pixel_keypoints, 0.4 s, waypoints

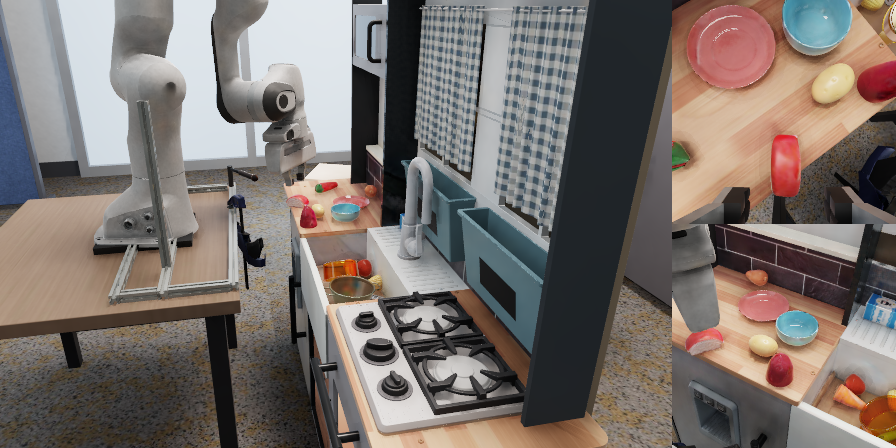R -106 -118 1370, 7 94 33, -41 33 -85, 46. Camera 494, -1 -92 -39

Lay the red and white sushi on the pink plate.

R455381507466443509453455505
